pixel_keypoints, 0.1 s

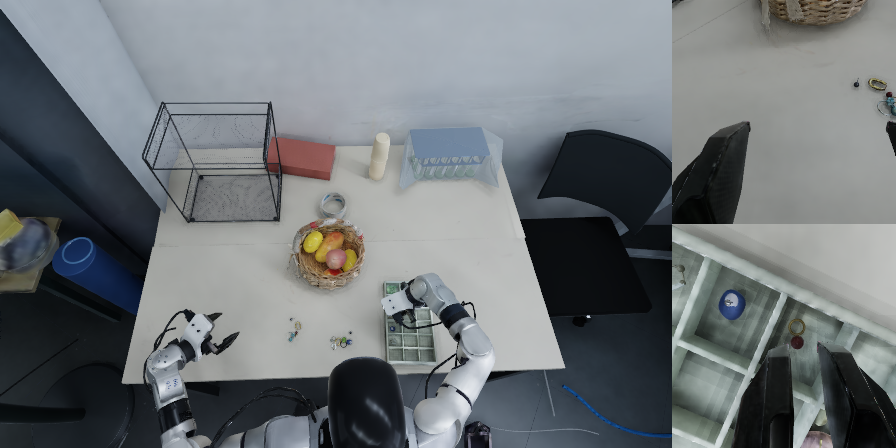R 171 253 1036, -36 58 74, -38 -81 45, 12. L -268 249 899, 58 -31 75, 74 59 -32, 63. Camera 1056, 1 -48 -88

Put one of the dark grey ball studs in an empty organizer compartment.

R581604491562637494558625490 L350692500404669499381631501
